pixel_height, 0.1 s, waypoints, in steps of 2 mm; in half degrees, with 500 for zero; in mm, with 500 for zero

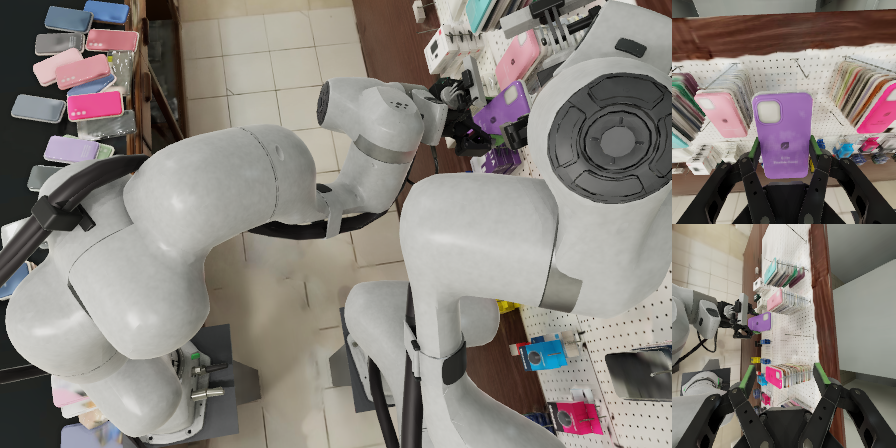R 314 461 313, 42 72 55, 80 -58 15, 91. L 349 732 458, 94 31 14, 15 0 -99, 75. Camera 1423, 7 94 32, 100 -8 0

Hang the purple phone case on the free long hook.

R571106480500500501500 L510134346500500499460
